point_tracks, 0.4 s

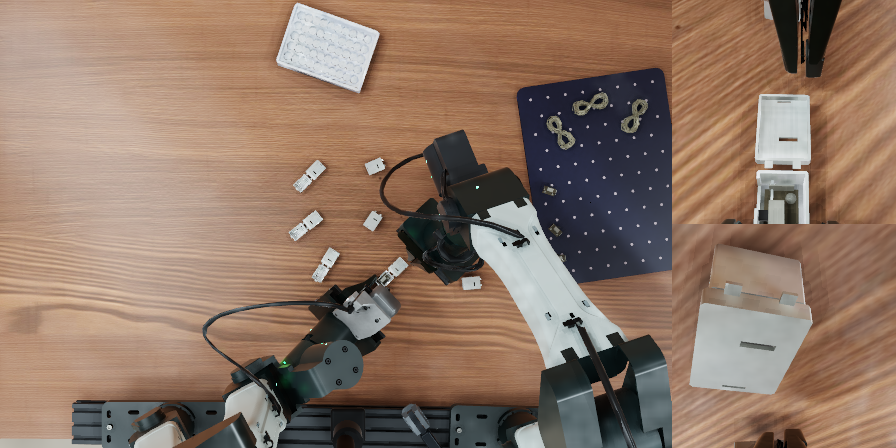R 116 48 867, -29 33 90, 67 74 -5, 4. L 59 94 879, 60 -57 56, 69 72 -1, 15. Camera 894, -1 0 -100
0: (454.6, 230.9, 0.760)
1: (410.2, 251.1, 0.868)
2: (421.5, 263.5, 0.867)
10: (326.5, 344.0, 0.812)
11: (384.7, 296.7, 0.878)
12: (368.2, 279.7, 0.879)

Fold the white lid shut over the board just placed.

0: (455.7, 228.9, 0.763)
1: (411.6, 249.8, 0.871)
2: (422.5, 261.6, 0.870)
10: (325.9, 344.4, 0.810)
11: (380.9, 294.4, 0.879)
12: (368.9, 282.2, 0.879)
